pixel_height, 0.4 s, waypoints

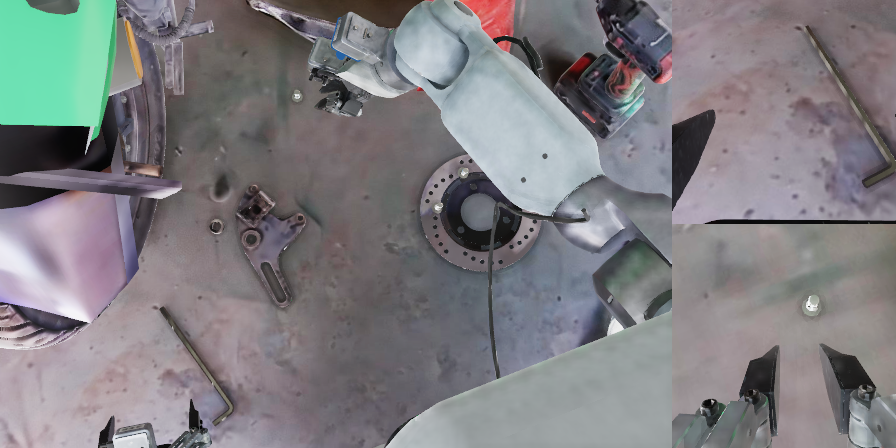R -20 1139 451, -46 88 12, 27 1 96, 25. L -236 1100 12, -14 71 69, 98 0 20, 100. Camera 1201, 0 97 23, 100 0 0

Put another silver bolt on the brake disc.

R302092059500495500501 L153408101500500500501
